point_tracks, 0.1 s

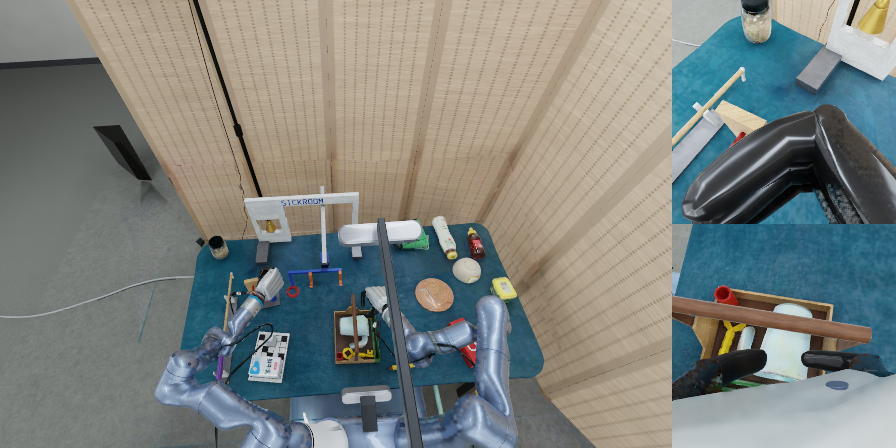R 99 301 1111, -54 60 59, -20 -77 61, 26, tips -6 96 115, -22 115 143, -25 79 89, -39 79 74, -58 82 68. L -270 201 1196, -42 1 91, 78 -50 37, 14, tips 2 99 116, 24 112 142, 24 77 86, 39 75 74, 56 75 66. Camera 1249, -3 -62 -79
0: (386.0, 293.8, 1.041)
1: (366.0, 316.2, 1.097)
2: (362.7, 304.0, 1.125)
3: (-0.006, 0.096, 0.115)
4: (-0.022, 0.115, 0.143)
5: (-0.025, 0.079, 0.089)
6: (-0.039, 0.079, 0.074)
7: (-0.058, 0.082, 0.068)
10: (271.8, 282.5, 1.087)
11: (268.1, 274.8, 1.202)
12: (260.2, 279.9, 1.190)
13: (0.002, 0.099, 0.116)
14: (0.024, 0.112, 0.142)
15: (0.024, 0.077, 0.086)
16: (0.039, 0.075, 0.074)
17: (0.056, 0.075, 0.066)

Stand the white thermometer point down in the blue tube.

0: (386.0, 293.8, 1.041)
1: (366.2, 317.1, 1.095)
2: (362.5, 303.1, 1.127)
10: (273.0, 284.9, 1.100)
11: (267.4, 277.6, 1.212)
12: (262.8, 280.5, 1.205)
